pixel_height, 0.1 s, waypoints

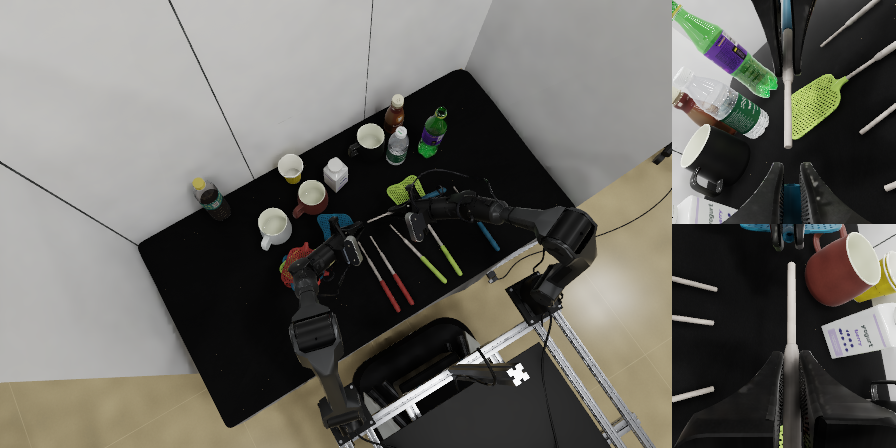R 143 1227 408, -79 60 14, -34 -60 72, 8. L 44 1236 367, 66 35 67, 32 67 -67, 9. Camera 1362, -1 96 29, 100 1 0

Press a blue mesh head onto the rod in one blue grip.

R395212135500501499492 L361225125500498501491
